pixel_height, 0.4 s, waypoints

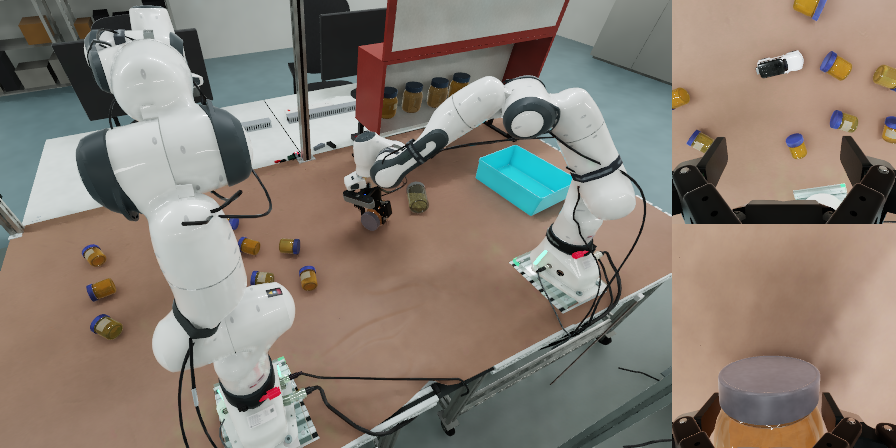R 150 917 992, 15 99 -6, -80 15 58, 88. L -420 532 840, -4 100 -7, 98 6 20, 88. Camera 950, 0 69 73, 100 -1 0

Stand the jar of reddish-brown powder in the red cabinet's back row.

R374220034500500499500
